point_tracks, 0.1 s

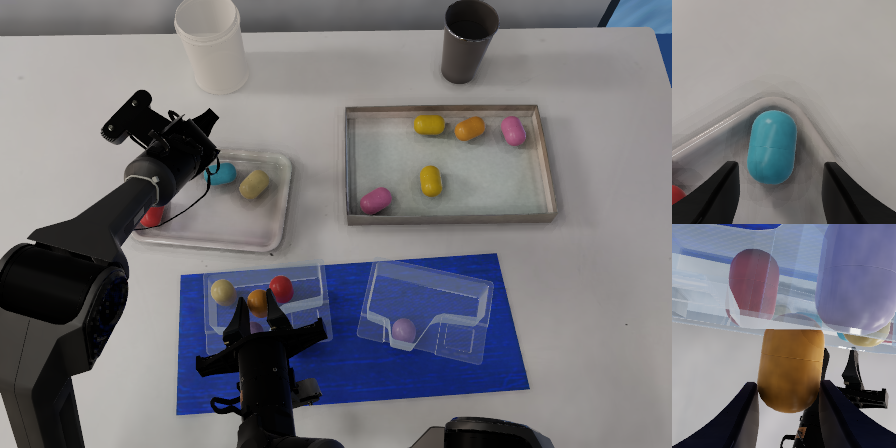R -103 107 790, -16 -65 74, -95 30 6, 31. L -254 -105 922, -34 -7 94, 65 -74 18, 45. Camera 855, -1 -42 -91
0: (264.9, 382.4, 0.701)
1: (276.4, 299.5, 0.788)
2: (239.5, 311.1, 0.791)
10: (177.3, 152.4, 0.809)
11: (185.1, 140.9, 0.928)
12: (155.9, 171.2, 0.917)

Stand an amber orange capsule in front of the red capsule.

0: (269.5, 384.7, 0.719)
1: (278.7, 304.9, 0.808)
2: (245.7, 315.0, 0.810)
10: (180.4, 161.7, 0.831)
11: (187.6, 148.8, 0.949)
12: (158.6, 178.8, 0.938)
